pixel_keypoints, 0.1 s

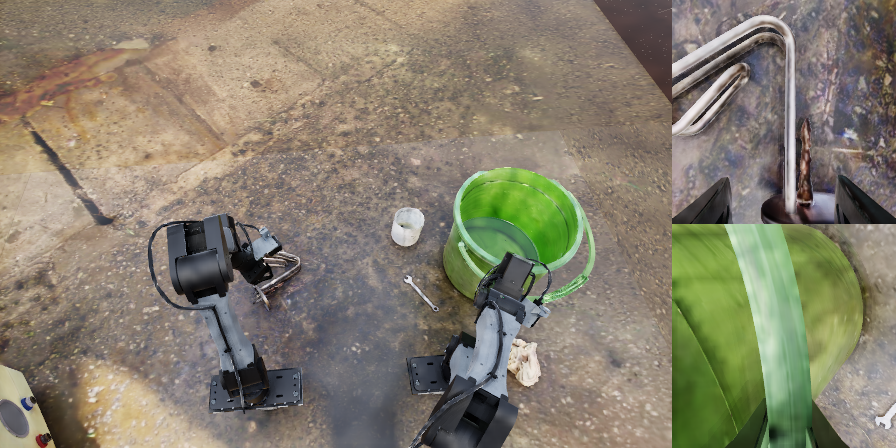R 395 150 969, 38 -3 92, -48 85 23, 15. L -206 130 1146, 37 32 87, 63 60 -49, 51. Camera 1161, -2 -51 -86

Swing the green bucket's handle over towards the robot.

R656609521660587520654601518 L409555515440580513428559511
